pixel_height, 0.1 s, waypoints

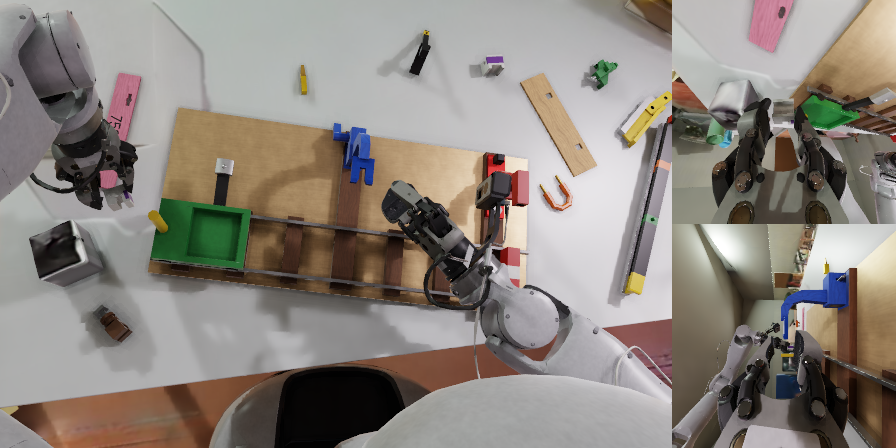R 186 732 231, -65 4 76, 7 100 1, 27. L -208 770 230, 10 96 -25, 94 -1 35, 30. Camera 868, 13 96 24, 99 -14 0

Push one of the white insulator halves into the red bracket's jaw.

R404224128510479473506 L175153119511492479470
